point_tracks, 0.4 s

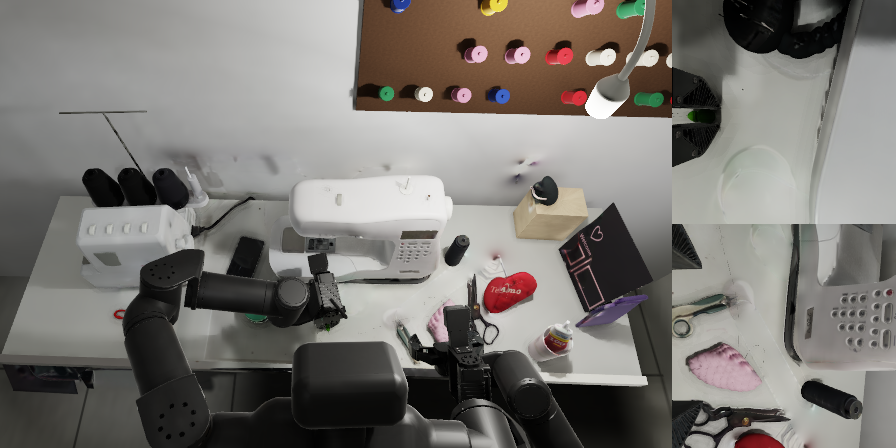R 241 254 1084, -4 -14 99, 100 -9 3, 108. L -24 264 1245, -1 45 89, 98 -19 11, 15. Camera 1243, 1 -46 -89
0: (455.0, 354.8, 0.965)
1: (412.6, 335.9, 1.082)
2: (467.1, 330.6, 1.086)
10: (326.7, 310.1, 1.138)
11: (333.3, 321.5, 1.247)
12: (320.5, 324.3, 1.243)

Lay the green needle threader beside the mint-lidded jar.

10: (325.9, 306.6, 1.110)
11: (330.8, 319.4, 1.219)
12: (321.3, 321.4, 1.216)
